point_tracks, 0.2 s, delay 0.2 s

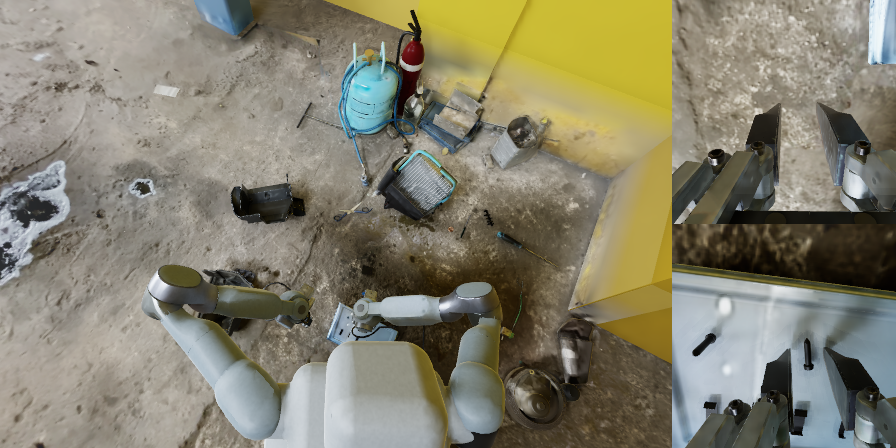R 108 406 1454, 2 40 92, 96 25 -13, 23. L -126 363 1344, 0 40 92, 89 41 -19, 23. Camera 1548, -1 -40 -92
0: (364.4, 320.2, 1.344)
1: (357.6, 323.4, 1.457)
2: (367.9, 326.4, 1.451)
10: (299.1, 316.3, 1.234)
11: (307.3, 324.4, 1.340)
12: (297.2, 319.0, 1.348)

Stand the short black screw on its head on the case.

0: (365.4, 315.8, 1.349)
1: (357.6, 323.3, 1.455)
2: (368.2, 326.2, 1.449)
10: (299.1, 316.3, 1.234)
11: (307.3, 324.4, 1.340)
12: (297.2, 319.1, 1.348)
